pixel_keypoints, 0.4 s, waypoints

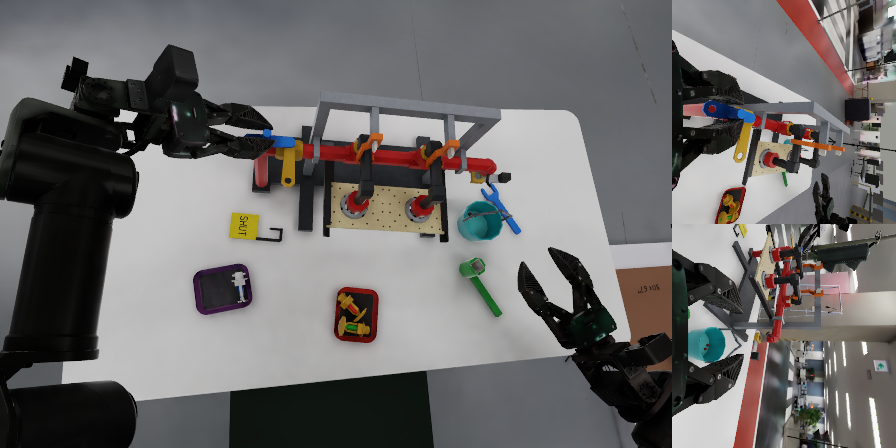R 361 58 745, -45 -85 26, 89 -39 25, 60. L -112 -144 669, 73 -4 69, 25 95 -21, 21. Camera 850, 16 -25 -95

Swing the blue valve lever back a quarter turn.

R738638500680563499716533501 L358355489431387490425347492
